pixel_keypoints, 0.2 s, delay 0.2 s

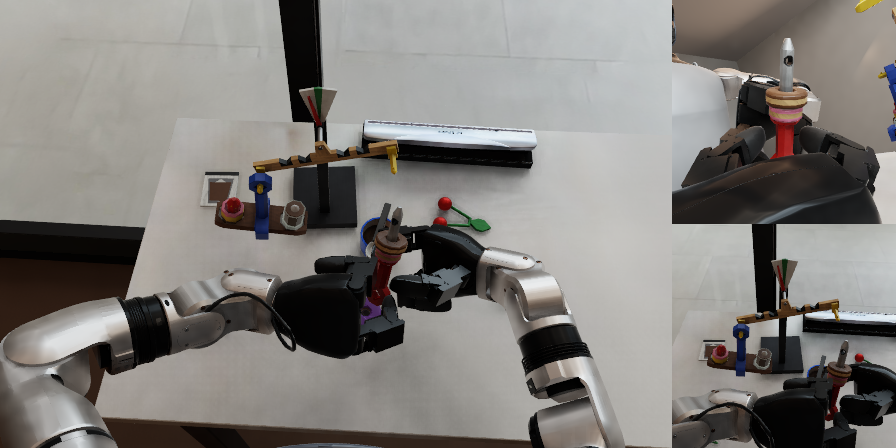R 54 54 642, -84 16 -52, -52 -53 67, 31, tips -14 58 126, -14 97 123, -48 37 56. L 44 79 651, 53 -13 84, 78 45 -43, 24, tips 22 70 121, 25 102 127, 51 42 48. Camera 709, -1 -50 -86

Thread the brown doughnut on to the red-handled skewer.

R627543500553580517543565485t501510498i502494498 L479648500546612508532598492t500500500i500500500m500500500
